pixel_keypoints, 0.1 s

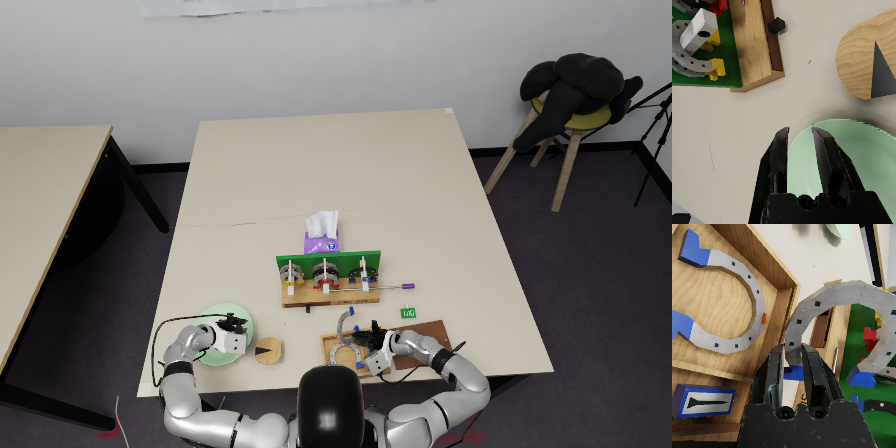R 55 320 1090, -80 6 60, -33 -88 -35, 12. L -252 278 1063, 51 1 86, -12 99 6, 19. Camera 1150, -1 -57 -82

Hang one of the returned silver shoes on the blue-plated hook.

R557684504519664496519654500 L374666500407662500409638499
